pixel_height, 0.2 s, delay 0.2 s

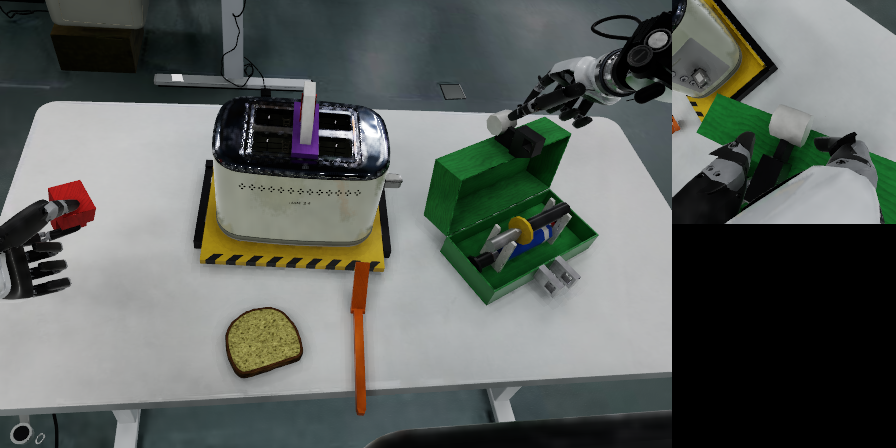R 330 492 630, -55 83 11, 56 26 79, 45, tips 26 124 186, 28 184 203, 3 129 154, -17 138 147, -37 148 142. L -249 555 430, 56 12 82, -21 98 1, 35, tips -24 102 198, -28 171 207, -4 124 152, 14 136 145, 32 148 139. Camera 690, 9 77 63, 99 -12 0

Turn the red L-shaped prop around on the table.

R519116198499499499505t500501500i500500500 L074217133495460446486t500500500
